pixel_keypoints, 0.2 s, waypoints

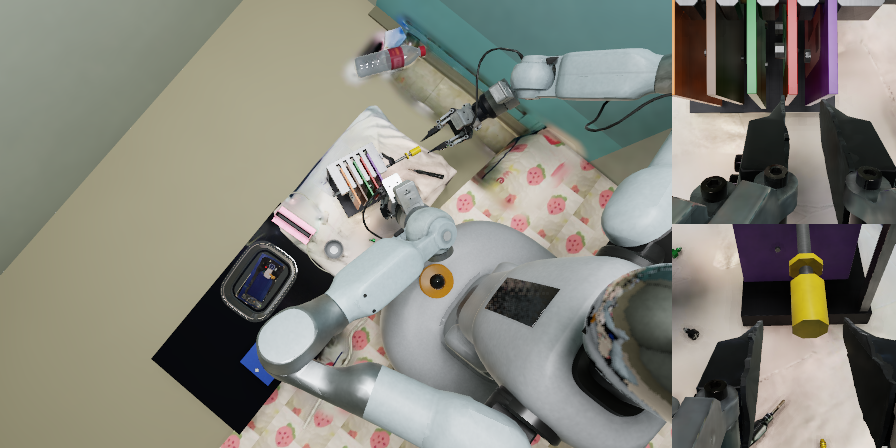R 250 -216 1129, -73 44 52, -47 -88 10, 34. L 130 -81 1094, -20 -31 93, 89 -46 4, 14. Camera 1286, 0 -10 -99

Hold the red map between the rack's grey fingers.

R629342501595396501584366501 L563473509554449508540460507
